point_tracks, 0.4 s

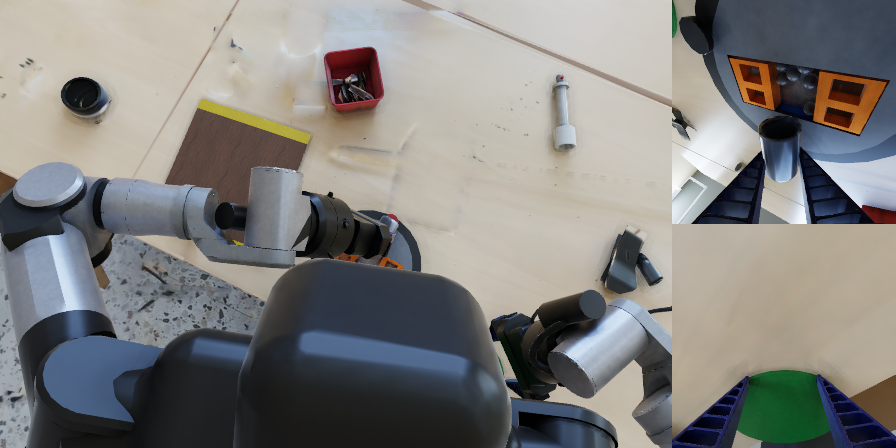R 272 227 942, -12 26 96, 37 91 -20, 70. L 78 15 932, 54 11 84, -75 -38 54, 33. Camera 983, 0 -22 -98
0: (531.5, 358.0, 0.827)
1: (487.9, 334.7, 0.951)
2: (510.9, 386.3, 0.933)
10: (344.9, 225.0, 0.832)
11: (370.5, 226.9, 0.946)
12: (396.1, 239.3, 0.918)

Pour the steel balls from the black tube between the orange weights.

0: (531.6, 358.0, 0.827)
1: (488.0, 334.7, 0.951)
2: (510.9, 386.2, 0.933)
10: (356.1, 202.6, 0.825)
11: (379.7, 226.8, 0.932)
12: (390.1, 230.3, 0.922)
